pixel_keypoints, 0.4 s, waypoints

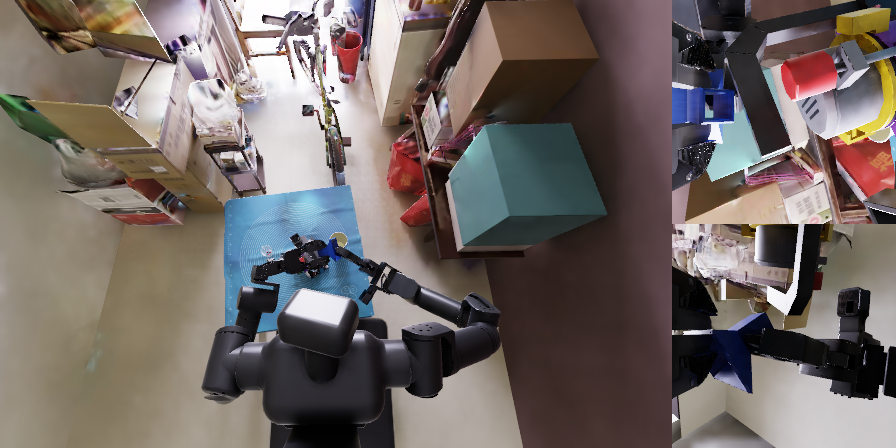R 10 98 1058, -85 -51 -15, 21 -6 -98, 4. L -39 102 1038, 87 -23 44, -25 -97 0, 28. Camera 1341, -1 -35 -94

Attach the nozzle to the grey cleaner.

R529562500502538495503539506 L459555500487527500492554500
